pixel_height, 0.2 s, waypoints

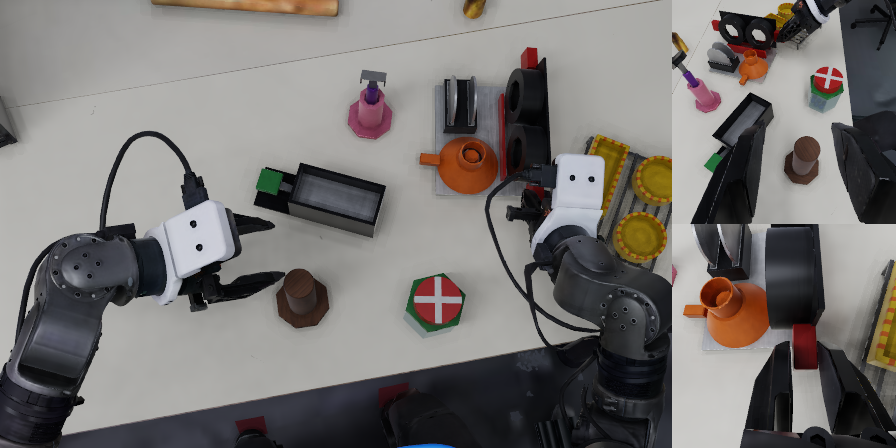R 223 904 286, -9 70 71, 99 15 -2, 13. L -64 755 186, 83 51 24, 28 1 -96, 44. Camera 958, 0 96 27, 100 0 0

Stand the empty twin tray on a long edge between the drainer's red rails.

R528199042500501482487 L266251204499500500500
